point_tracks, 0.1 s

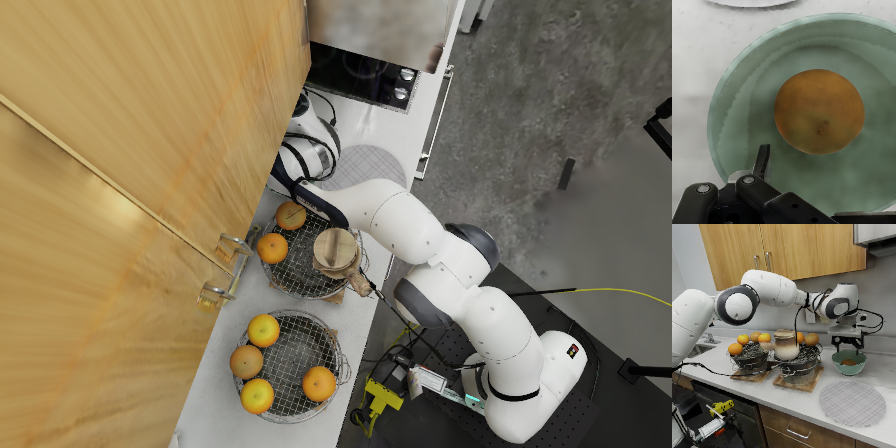R -131 -159 1302, -11 27 96, -32 90 -29, 88. Camera 1510, 0 -27 -96
0: (289.9, 148.5, 1.187)
1: (295.7, 150.3, 1.318)
2: (282.3, 183.9, 1.286)

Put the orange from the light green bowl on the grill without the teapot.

0: (288.9, 148.8, 1.196)
1: (296.5, 149.7, 1.326)
2: (283.3, 183.5, 1.297)
